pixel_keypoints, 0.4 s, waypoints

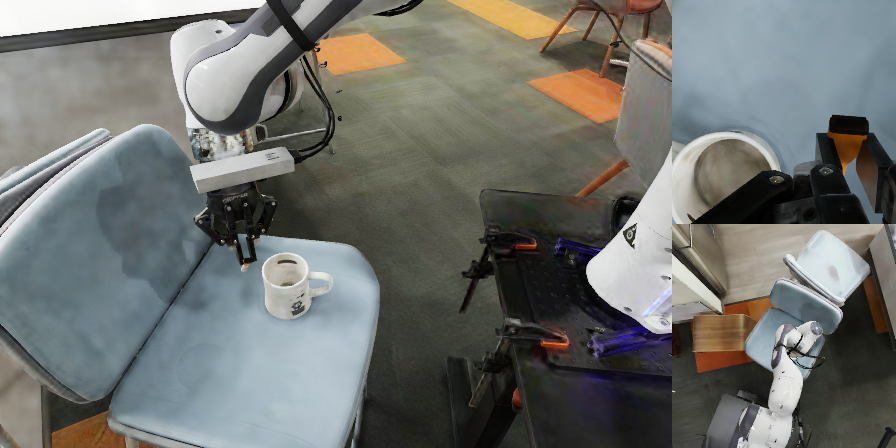R -147 50 739, 12 91 39, -91 26 -33, 17. Camera 750, 4 -74 -68

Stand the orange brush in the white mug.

R425402549447505515435510523
